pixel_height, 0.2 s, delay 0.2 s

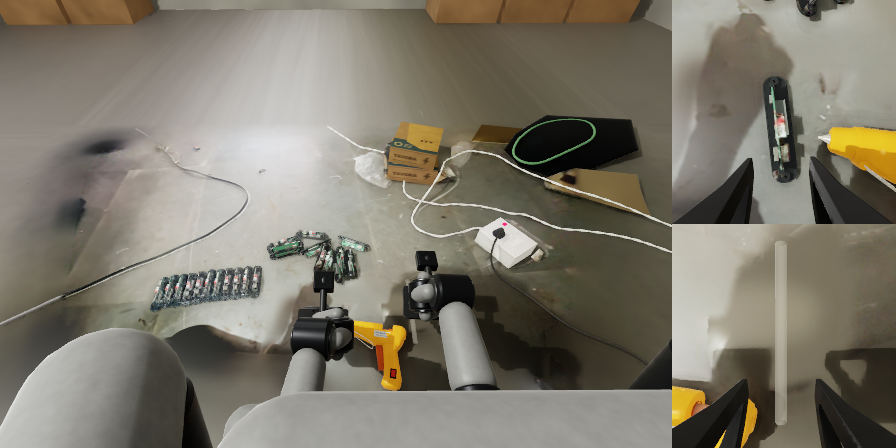R 192 688 404, 2 90 43, 100 0 -4, 42. L -27 696 373, 1 82 58, 100 1 -2, 35. Base. Camera 775, 0 72 70, 100 0 0

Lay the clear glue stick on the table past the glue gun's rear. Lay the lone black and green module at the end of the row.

R414309043494499501502 L328329048499505499502 B500500500
